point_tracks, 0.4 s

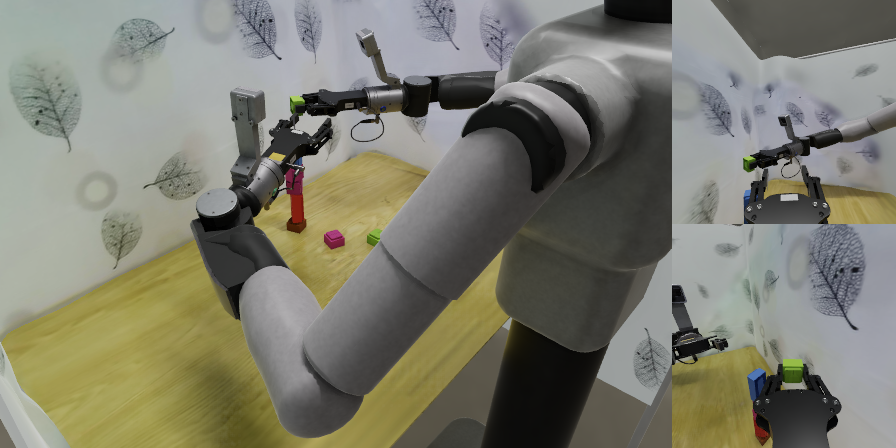R -73 -241 1080, -96 15 -24, -29 -52 80, 31. L -46 -176 931, 43 -65 62, 90 25 -36, 58. Camera 632, 0 -84 -54
0: (356.0, 99.7, 1.110)
1: (302.8, 109.7, 1.060)
2: (296.9, 101.0, 1.101)
10: (275.0, 163.1, 0.856)
11: (329.4, 127.2, 0.917)
12: (290.2, 118.9, 0.945)

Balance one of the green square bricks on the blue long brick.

0: (355.2, 110.8, 1.070)
1: (299.6, 121.5, 1.023)
2: (294.3, 113.2, 1.060)
10: (274.9, 163.2, 0.856)
11: (329.3, 127.3, 0.917)
12: (290.1, 119.0, 0.945)
